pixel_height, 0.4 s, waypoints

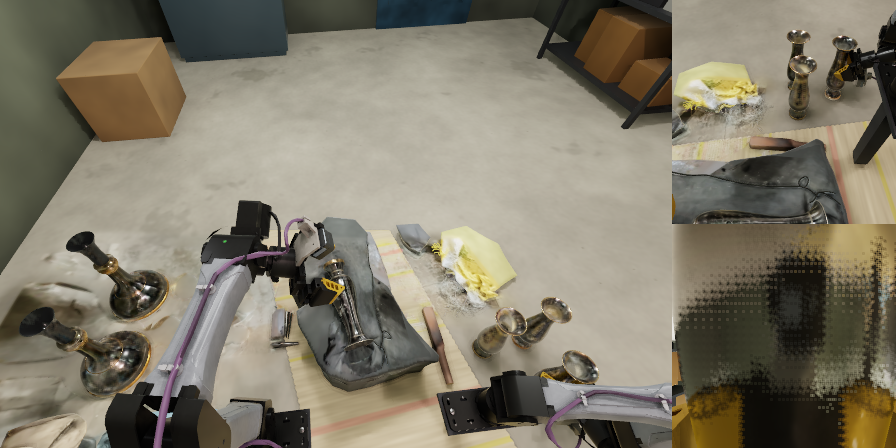R 607 974 221, 2 50 87, -100 -1 3, 65. L -19 532 327, 89 43 15, 18 -3 -98, 92. Camera 1118, -2 77 64, 100 3 0

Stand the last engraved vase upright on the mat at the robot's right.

R556379138500502504459 L334267586500500500501
